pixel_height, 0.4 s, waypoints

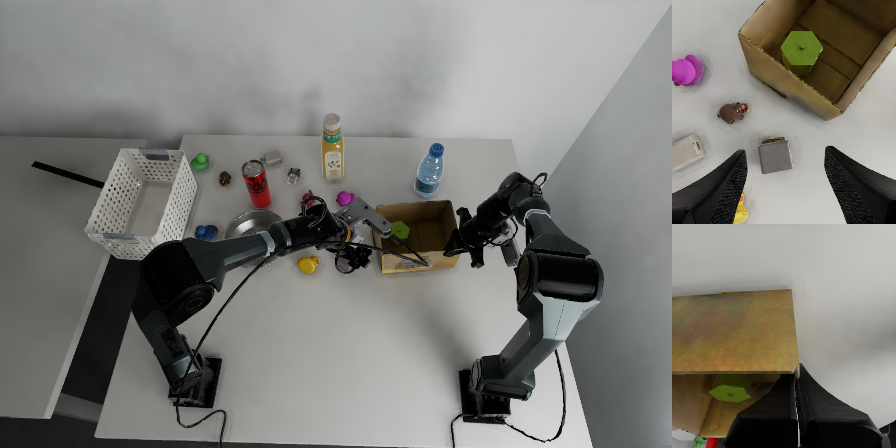R 257 847 443, -43 90 -5, 7 -3 -100, 3. L 30 822 442, 31 89 33, 70 2 -72, 68. Camera 939, -1 85 52, 100 1 0

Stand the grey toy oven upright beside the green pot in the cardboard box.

R450252092499500501497 L344255100500493498499
